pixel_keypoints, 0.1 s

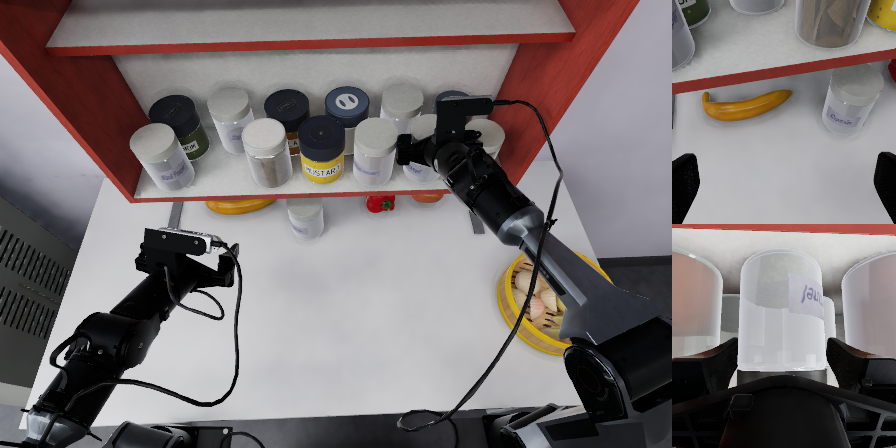R 171 -158 710, -6 -44 90, -100 7 -4, 87. L -220 37 636, 18 -44 88, 98 16 -12, 99. Camera 803, -1 -51 -86

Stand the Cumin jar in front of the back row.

R617408463626378469565383470 L354602582424548555362524562
